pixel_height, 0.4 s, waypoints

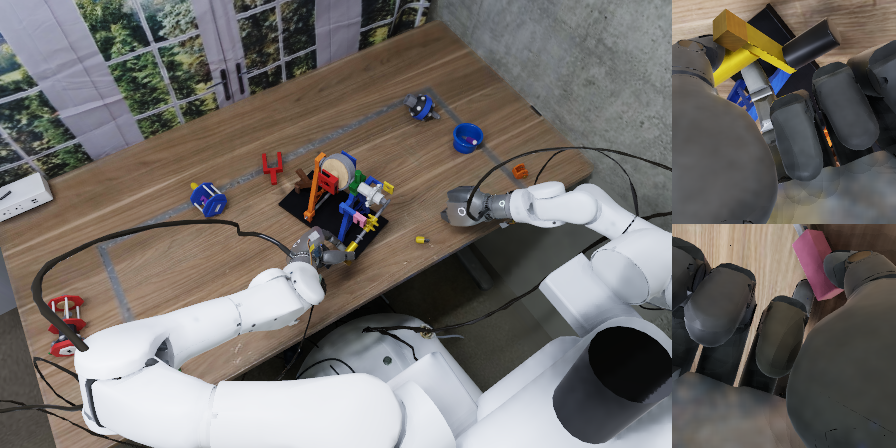R 321 1076 659, 13 70 70, 98 0 -19, 13, tips -53 -143 232, -53 -165 234, -24 -130 145, -1 -129 144, 15 -131 138. L 28 990 492, 68 73 8, -58 47 66, 15, tips -52 156 219, -53 180 219, -26 152 124, -7 162 127, 13 158 114. Camera 1093, 0 87 50, 100 0 0

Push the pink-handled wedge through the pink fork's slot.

R451201061495486507487t500501500i500500500r500500500l500500500 L348252103500500500485t500500500i500500500
